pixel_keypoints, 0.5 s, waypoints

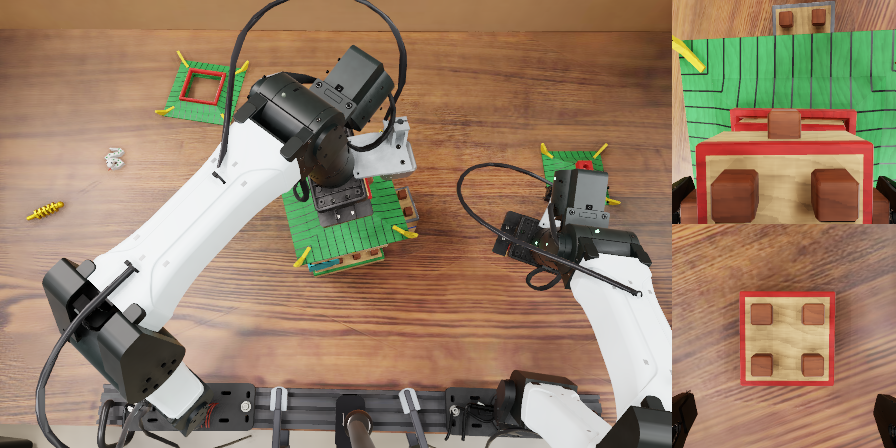R 320 36 792, 15 2 99, 93 34 -15, 85. L 12 -57 677, 19 15 97, 23 95 -20, 86. Camera 837, -1 -36 -93

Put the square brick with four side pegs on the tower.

R719536500 L476395517512472508501409506
